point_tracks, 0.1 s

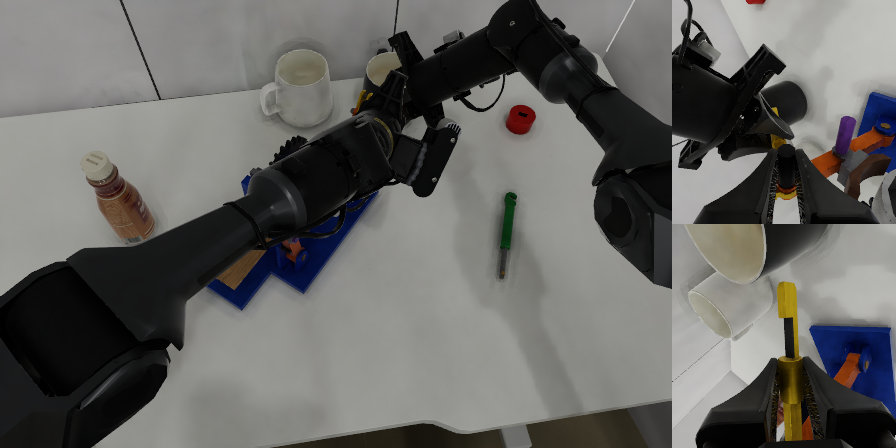R 63 -164 746, -66 19 73, 41 90 14, 17. L 57 -122 671, 20 -30 93, -37 86 36, 12. Camera 687, 0 -50 -86
0: (450.8, 72.6, 0.659)
1: (375.5, 94.0, 0.744)
2: (386.1, 118.5, 0.749)
10: (368.2, 142.1, 0.559)
11: (376.6, 138.4, 0.677)
12: (386.8, 114.7, 0.665)

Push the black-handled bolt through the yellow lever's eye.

0: (450.7, 72.9, 0.659)
1: (375.7, 95.3, 0.744)
2: (385.2, 118.1, 0.749)
10: (366.9, 141.3, 0.560)
11: (376.5, 132.9, 0.676)
12: (382.9, 118.2, 0.669)
